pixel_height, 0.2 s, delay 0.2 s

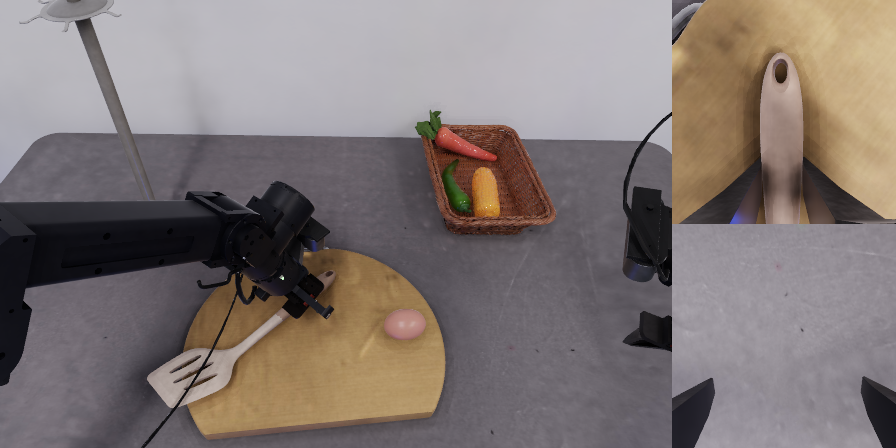R 339 449 319, -13 97 20, 39 -14 91, 88. L -51 592 435, 29 91 29, 71 0 -70, 23. Camera 622, 0 71 71, 100 0 0

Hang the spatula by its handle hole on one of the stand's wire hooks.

R637305173500500500500 L290280088499500501477
